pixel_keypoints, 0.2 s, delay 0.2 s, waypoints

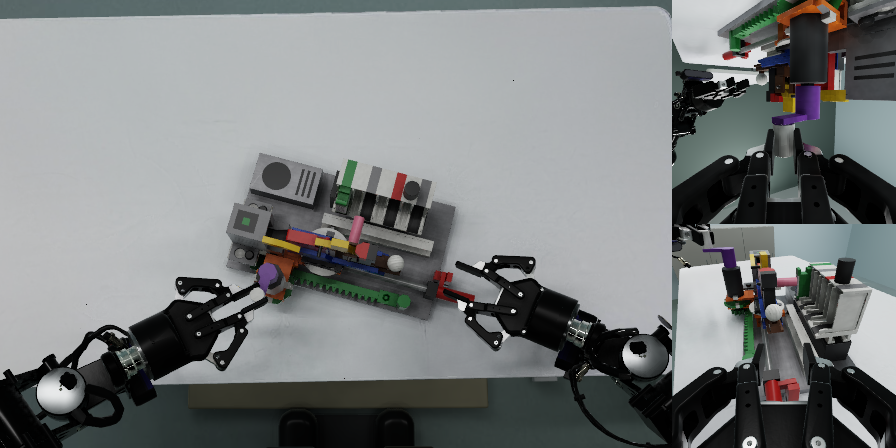R 171 80 1150, -87 -35 34, 43 -88 19, 40. L -107 96 1075, 84 -41 35, -49 -85 18, 19. Camera 1243, 0 -21 -98

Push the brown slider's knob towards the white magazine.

R682599472593605487606538488 L336671500415599498423619502
